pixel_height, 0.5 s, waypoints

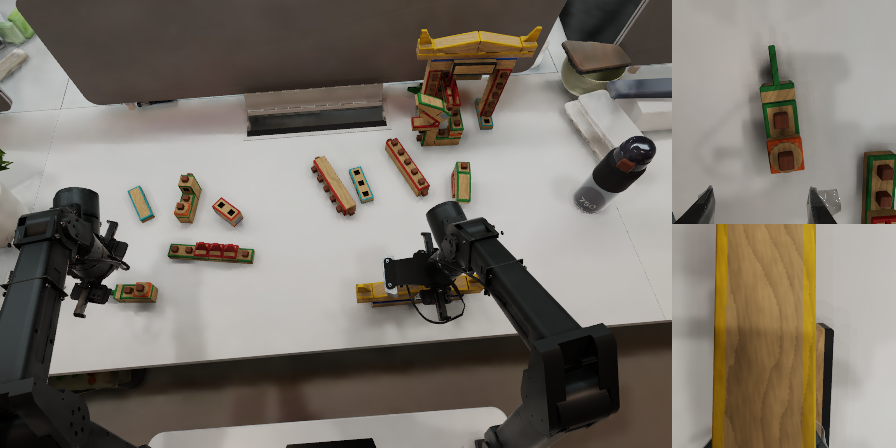R 155 844 286, -25 97 -2, -8 -1 100, 31. L -436 763 277, -20 98 5, 14 -2 99, 44. Camera 903, -2 89 46, 100 2 0

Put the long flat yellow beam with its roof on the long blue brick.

R422293042496500496488 L111280141500500500501
